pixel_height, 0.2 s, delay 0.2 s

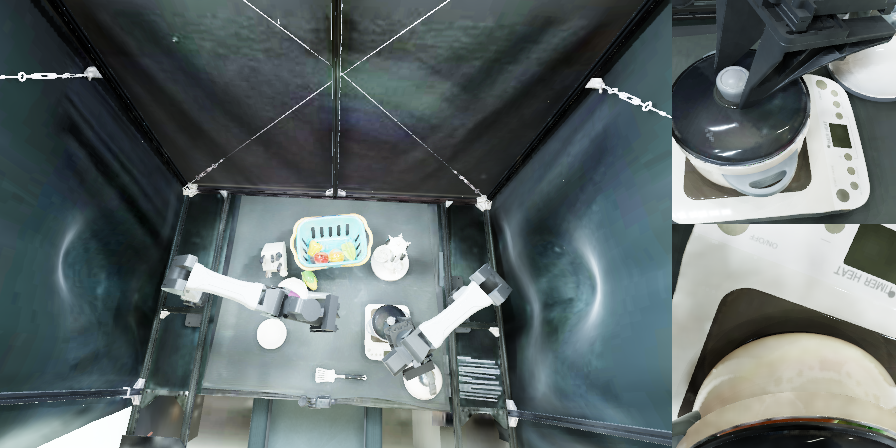R 185 1210 178, -10 95 29, -93 2 -37, 42. L 2 1159 167, 81 57 -11, -13 0 -99, 32. Camera 1331, 0 92 39, 100 0 0

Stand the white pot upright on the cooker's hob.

R396319186496500507501 L335323172500500500499
